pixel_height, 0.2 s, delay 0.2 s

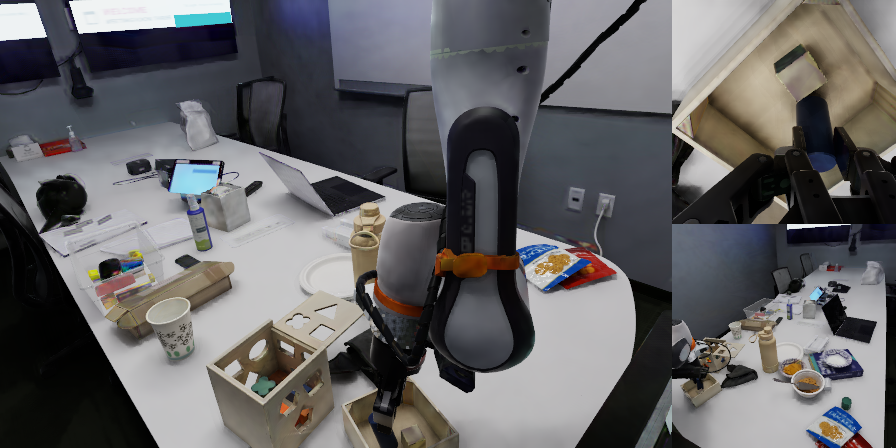R 25 546 436, -16 99 -4, -33 -9 -94, 26. Camera 613, -4 43 90, 100 10 0

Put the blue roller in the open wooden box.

R382416070502500504474
